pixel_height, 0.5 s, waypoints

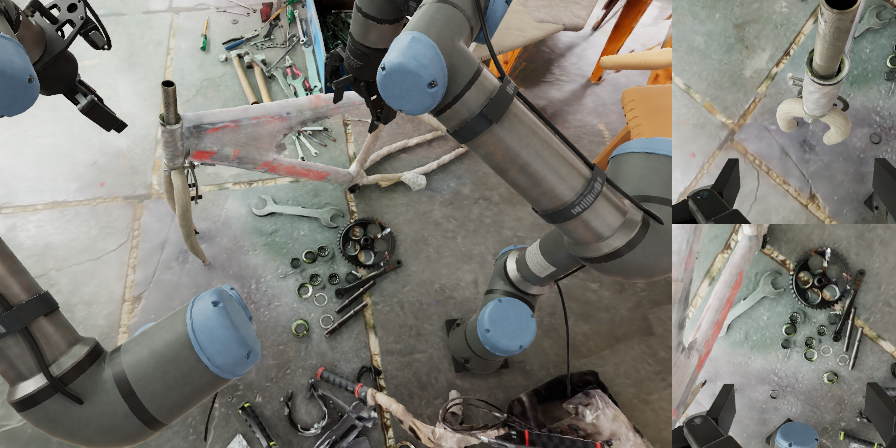R 35 541 520, -13 99 0, 70 9 -71, 87. L -396 496 486, 8 96 28, 70 15 -70, 88. Camera 1078, 0 88 47, 100 0 0

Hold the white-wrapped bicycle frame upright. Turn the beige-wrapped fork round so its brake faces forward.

R286083560479533512501 L134098618492538511500
